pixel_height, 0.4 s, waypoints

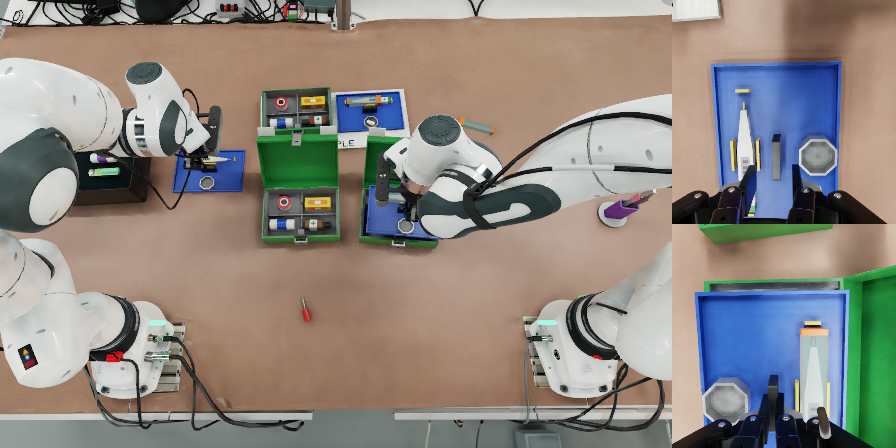R 172 941 388, -1 100 0, 9 0 100, 9. L -378 971 544, 0 100 0, 0 0 -100, 33. Camera 1034, -1 94 35, 100 1 0

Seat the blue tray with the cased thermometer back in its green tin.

R402208086500500499491 L203161064500499500501
